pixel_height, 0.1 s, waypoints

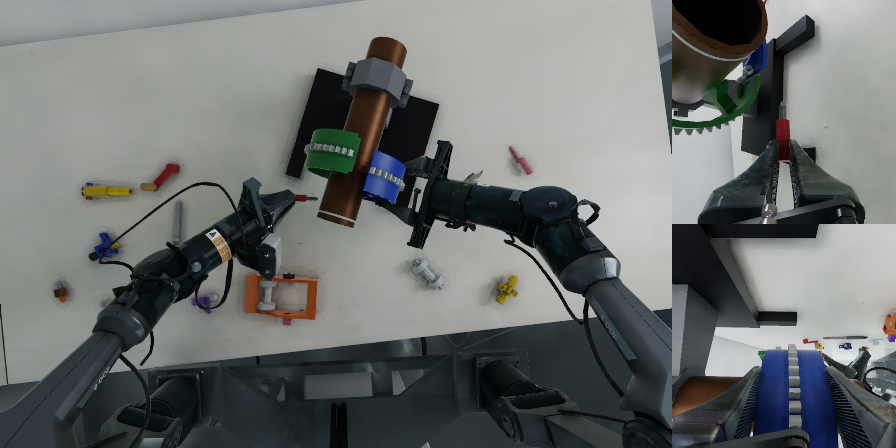R 82 557 72, -79 57 24, -29 1 -96, 56. L -92 587 54, 66 55 52, -14 77 -63, 11. Camera 696, -1 100 2, 100 1 0

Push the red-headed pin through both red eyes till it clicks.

R391187134500500498458 L287200108500500500489
